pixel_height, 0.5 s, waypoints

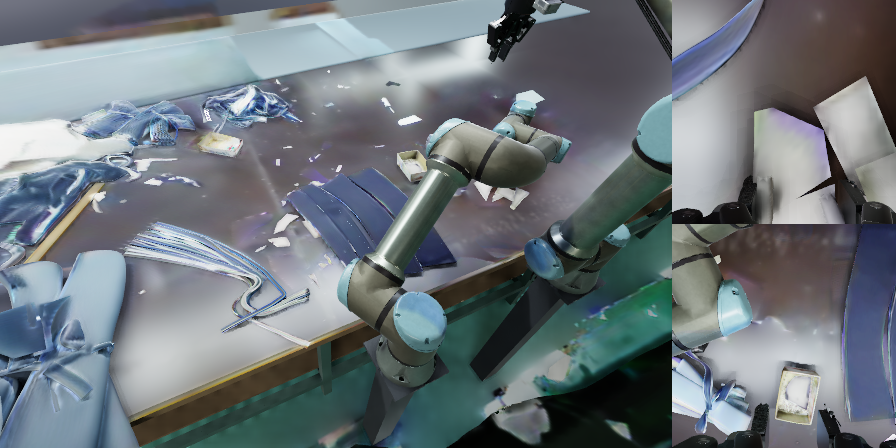R 439 361 956, -6 99 12, -90 0 -43, 32. L 625 874 1046, 0 100 0, 50 0 -87, 51. Camera 888, 0 74 68, 100 0 0

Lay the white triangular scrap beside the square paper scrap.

R498055527500500500501 L492180012500500500511
